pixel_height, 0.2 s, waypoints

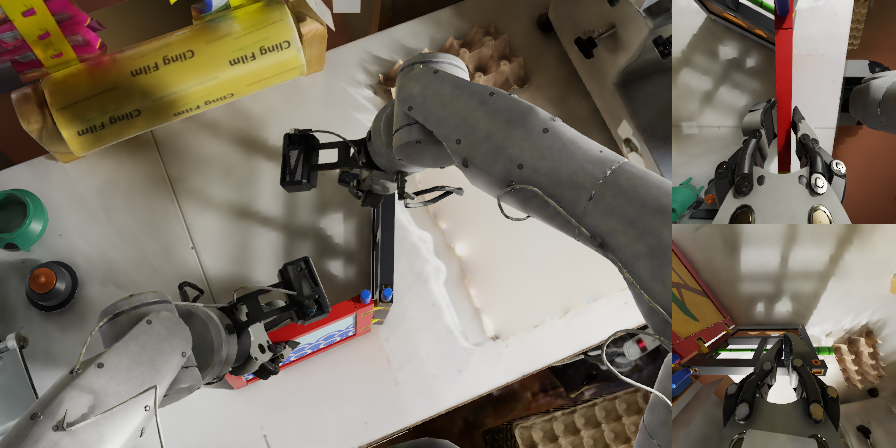R 27 907 339, -30 95 1, 4 0 100, 0. L -63 911 146, 47 86 21, 40 1 -92, 19. Camera 1063, 0 95 30, 100 0 0

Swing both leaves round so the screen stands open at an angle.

R358188155500500499500 L284333153500500500485
